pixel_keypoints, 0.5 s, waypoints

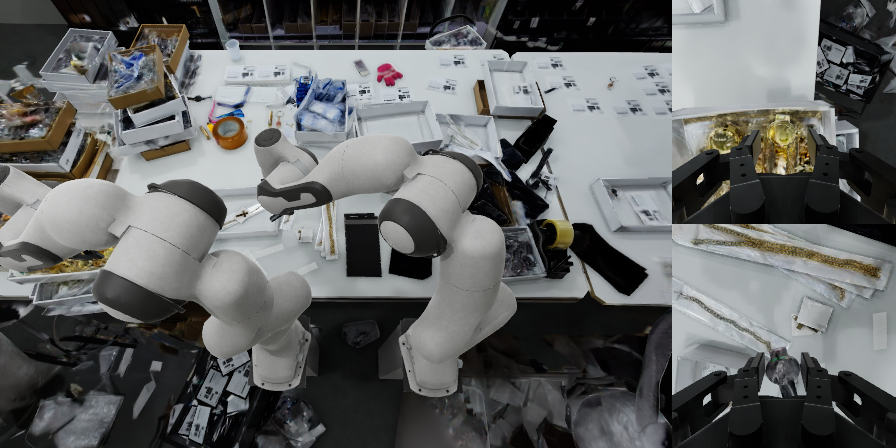R -157 -59 1120, 3 47 88, 30 84 -46, 34. L -657 62 946, 2 46 89, 3 89 -46, 45. Camera 1113, -1 -45 -89

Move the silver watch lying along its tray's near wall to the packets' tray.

R420450557427475544428482558 L236505497263552496270517500
